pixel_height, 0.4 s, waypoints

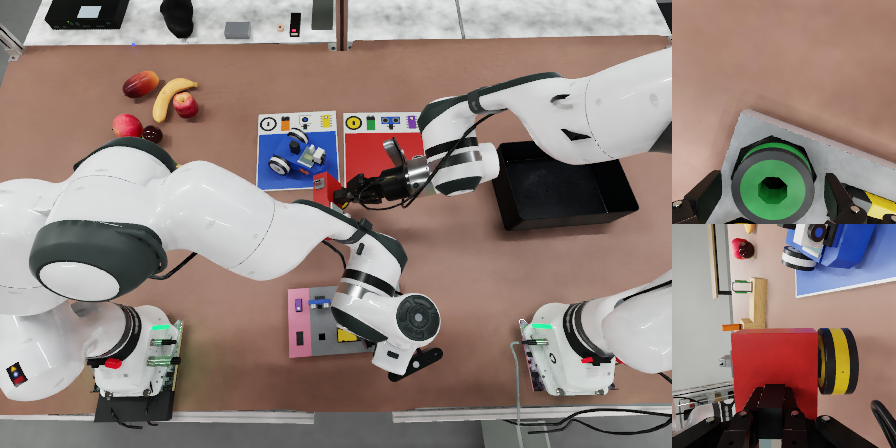R -1 771 367, -90 43 -2, 43 90 1, 19. L 115 898 54, 0 100 0, -91 0 -41, 85. Camera 936, -2 93 36, 100 2 0

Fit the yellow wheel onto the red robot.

R341197165500500500481 L390330074500500500501
